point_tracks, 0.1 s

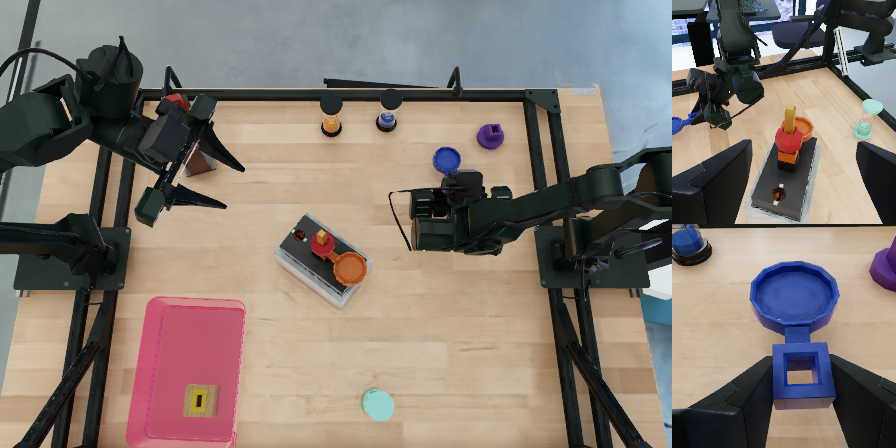R 231 -77 956, -3 -57 82, 100 -4 1, 26. L -150 -53 657, 85 44 28, -36 89 -28, 55. Camera 932, -1 -31 -95
0: (465.9, 219.6, 0.857)
1: (439.6, 186.3, 0.955)
2: (462.2, 185.5, 0.956)
10: (143.8, 143.1, 0.623)
11: (215.9, 209.1, 0.647)
12: (239.0, 162.4, 0.668)

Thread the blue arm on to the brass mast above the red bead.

0: (466.0, 219.6, 0.857)
1: (445.9, 186.1, 0.956)
2: (455.8, 185.7, 0.956)
10: (143.9, 143.4, 0.623)
11: (215.7, 209.7, 0.647)
12: (239.1, 162.6, 0.668)
